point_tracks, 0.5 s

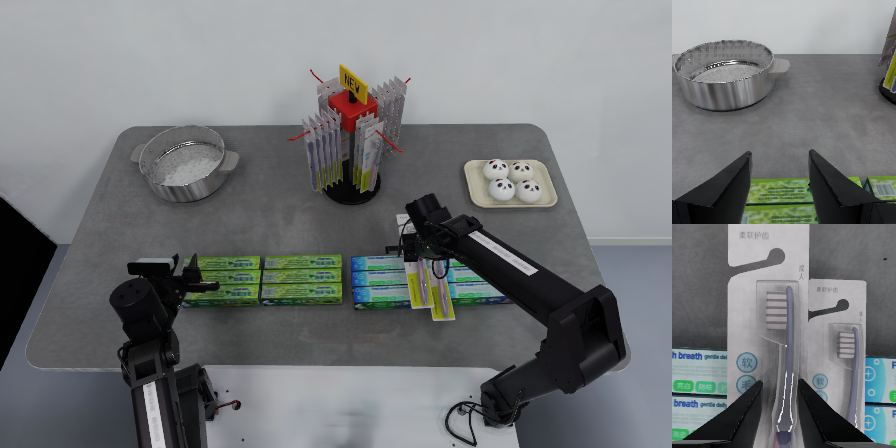R 188 62 929, -3 16 99, 100 -5 4, 20. L -303 71 816, 2 -58 81, 100 0 -3, 33. Camera 918, -2 -56 -83
0: (432.1, 245.0, 0.811)
1: (409.3, 251.4, 0.928)
2: (426.8, 250.4, 0.930)
10: (163.4, 303.8, 0.718)
11: (198.6, 259.4, 0.815)
12: (172.3, 259.3, 0.817)

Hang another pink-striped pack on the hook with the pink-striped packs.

0: (449.3, 236.4, 0.775)
1: (418.6, 227.2, 0.889)
2: (427.0, 225.6, 0.893)
10: (163.4, 303.9, 0.719)
11: (198.7, 259.5, 0.815)
12: (172.3, 259.4, 0.817)
